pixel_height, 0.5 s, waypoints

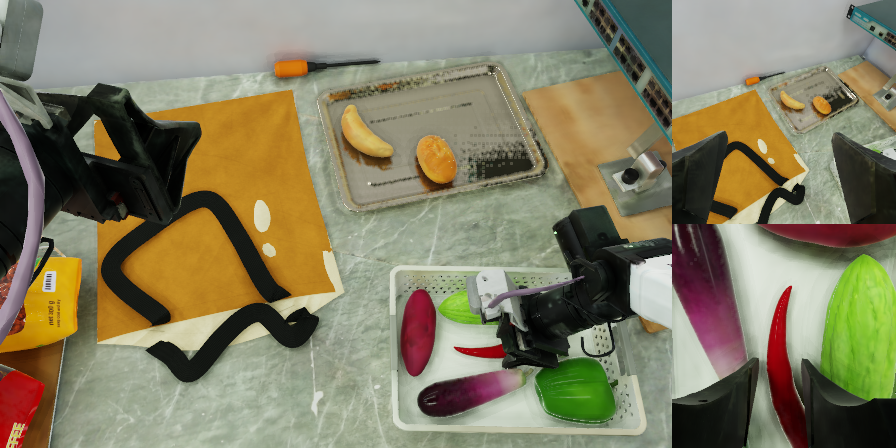R 219 780 218, -63 77 -9, -3 9 100, 35. L -156 347 272, 34 15 93, 94 -11 -33, 88. Camera 804, -1 89 46, 100 1 0

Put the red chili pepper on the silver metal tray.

R502350022499500501465 L131117457
